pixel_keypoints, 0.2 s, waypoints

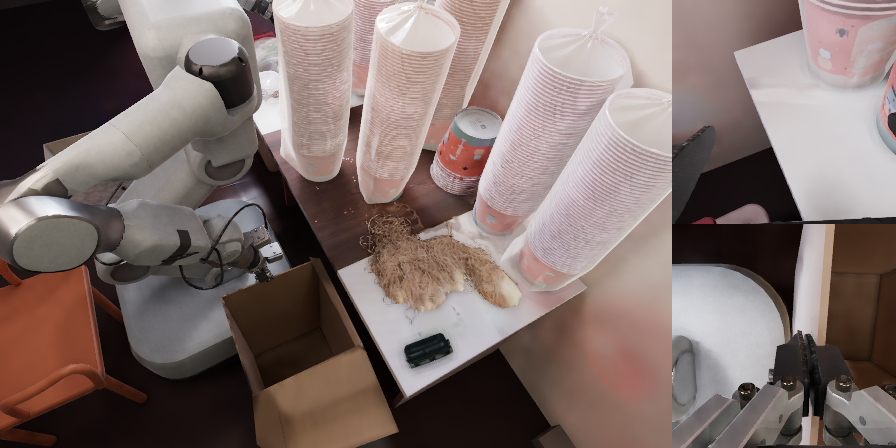R -179 154 1083, 21 45 87, 47 73 -49, 5. L -123 -683 1384, 79 28 55, 10 82 -56, 100. Camera 919, 2 -56 -83

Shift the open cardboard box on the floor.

R419559495434578494437585498
